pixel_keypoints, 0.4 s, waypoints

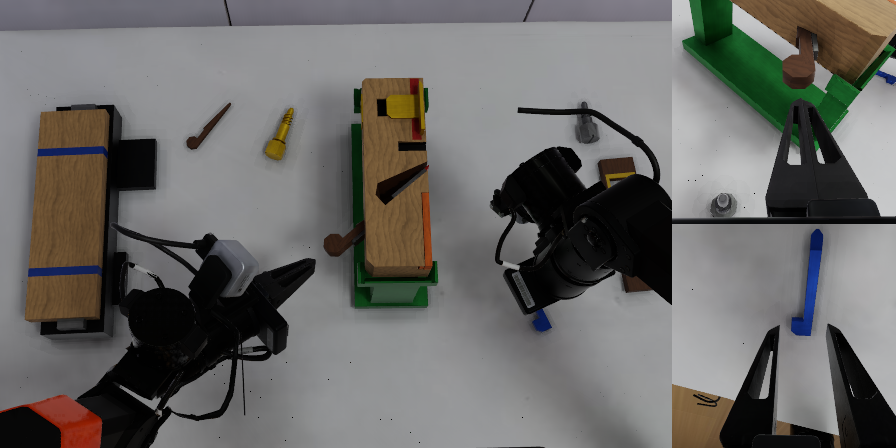R 233 74 870, -2 31 95, 91 -39 15, 28. L -31 47 811, 77 -47 43, 63 64 -44, 0. Camera 913, 0 -30 -95

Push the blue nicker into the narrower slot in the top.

R739554501686608501726581501 L377653500477574500466556500
